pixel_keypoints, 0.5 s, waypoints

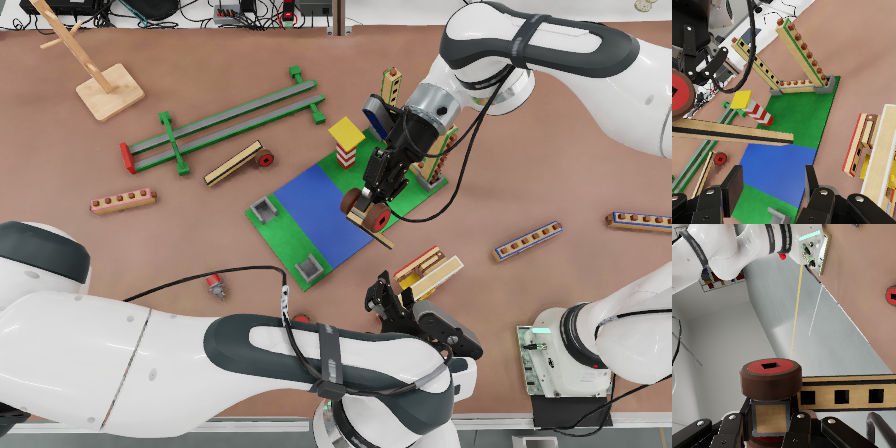R 53 -30 699, -55 84 1, 41 26 87, 32. L 106 111 720, 2 -54 84, 77 55 34, 54. Camera 1036, -1 -35 -94

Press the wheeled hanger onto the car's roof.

R592419519558501511558505474 L540658548568609523538578559
